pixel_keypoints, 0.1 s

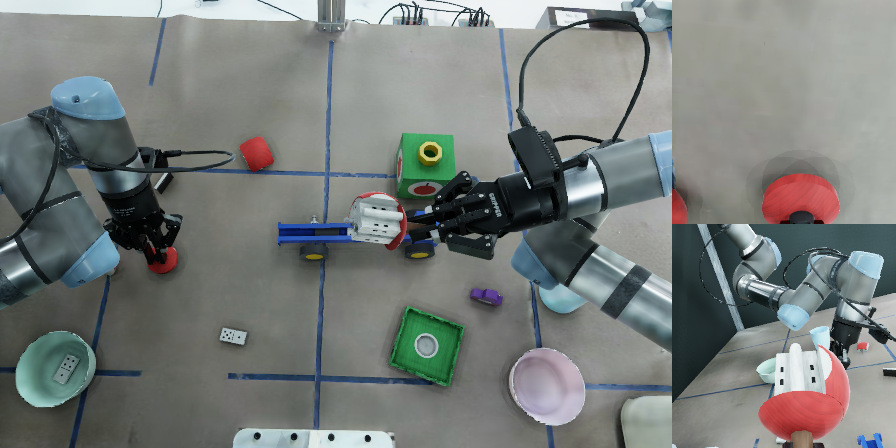R 110 6 588, -94 26 23, -8 -81 58, 16. L -324 57 786, 2 73 68, 100 -6 4, 17. Camera 807, 1 -35 -94

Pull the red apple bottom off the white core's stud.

R672471500583516508580498492 L302474505329548504318549505
